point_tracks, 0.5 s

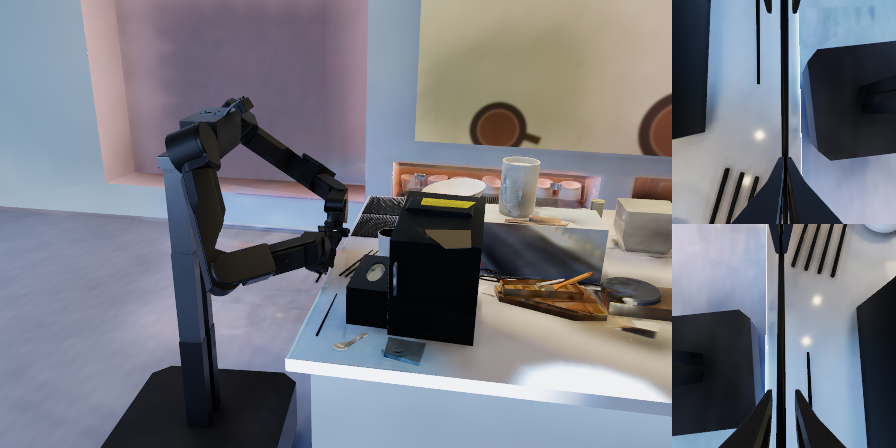R -42 150 1880, 13 58 81, 98 6 -21, 16. L -15 101 2001, -10 99 -9, -98 -8 20, 3. Camera 887, 0 -94 -34
0: (316.6, 250.8, 1.783)
1: (317.1, 270.8, 1.883)
2: (328.3, 271.7, 1.876)
10: (335.1, 218.6, 2.012)
11: (328.3, 253.5, 2.004)
12: (334.8, 254.1, 1.999)

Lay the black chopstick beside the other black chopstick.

0: (316.5, 250.9, 1.783)
1: (319.5, 271.1, 1.882)
2: (325.7, 271.6, 1.878)
10: (335.1, 218.5, 2.012)
11: (328.9, 253.5, 2.003)
12: (334.7, 253.9, 1.999)
